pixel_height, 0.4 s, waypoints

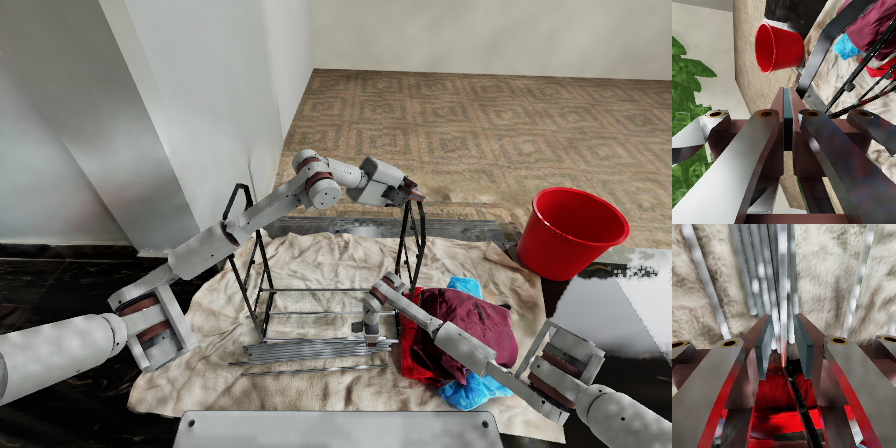R 106 948 453, 8 97 21, 0 -22 98, 20. L 185 469 557, 74 55 40, -49 84 -25, 0. Base. Camera 1029, 0 71 71, 100 0 0

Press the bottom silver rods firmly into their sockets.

R371339063495501501499 L417198556499501503500 B500500499
